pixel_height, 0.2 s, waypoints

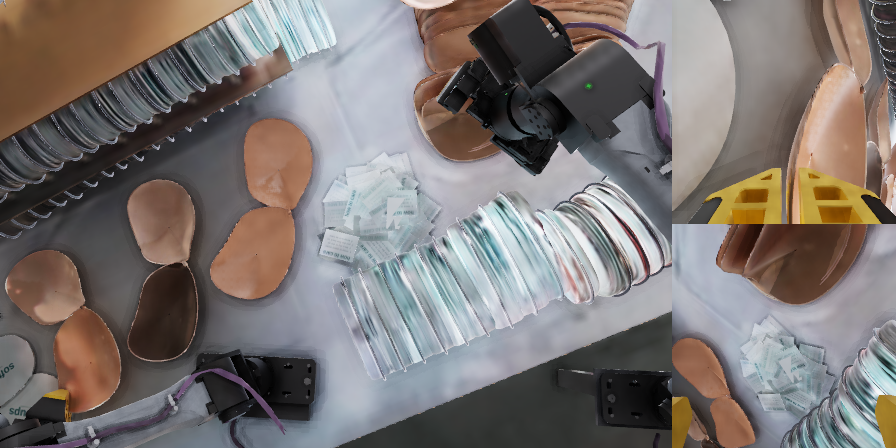R 70 700 280, -26 93 26, 76 37 -54, 92. L -611 884 -73, -2 57 82, 28 -79 55, 4. Camera 932, -17 96 22, 98 17 0

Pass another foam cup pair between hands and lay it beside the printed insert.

R487124233500500500501 L063395050507499493496
